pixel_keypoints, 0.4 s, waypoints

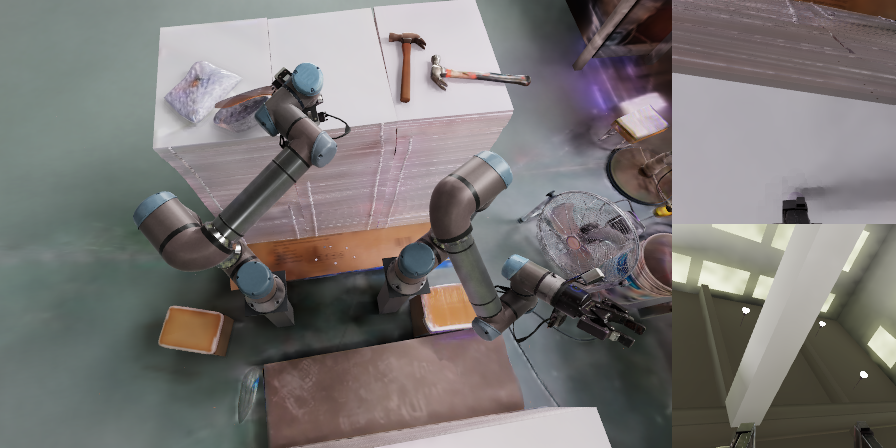R 682 254 860, 59 43 -68, 81 -27 53, 62. L -111 -370 1205, -15 -8 99, -96 27 -12, 1. Camera 2097, 0 -38 -92

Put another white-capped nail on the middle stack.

R743621500790678502803656498 L468309476460326478471322479
